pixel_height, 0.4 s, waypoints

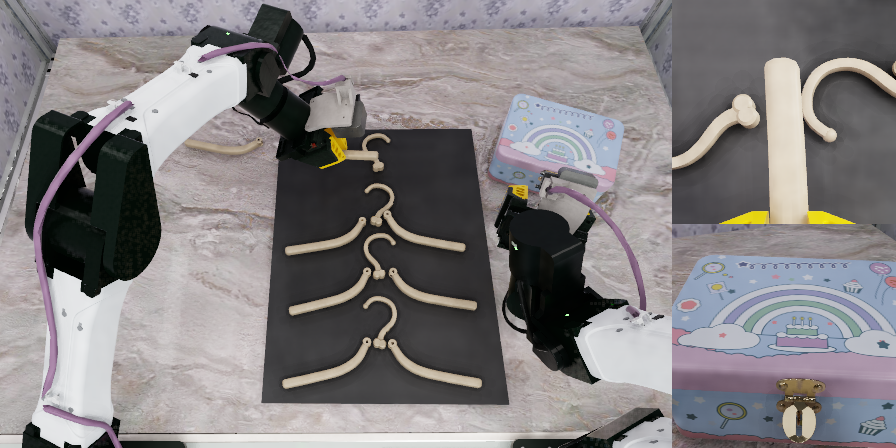R 271 600 329, 34 31 89, 94 -2 -35, 53. L -11 623 429, 64 76 -6, -14 4 -99, 11. Camera 704, -2 90 44, 100 2 0

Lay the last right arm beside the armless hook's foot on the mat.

R549206105499504501501 L345157066494504503489
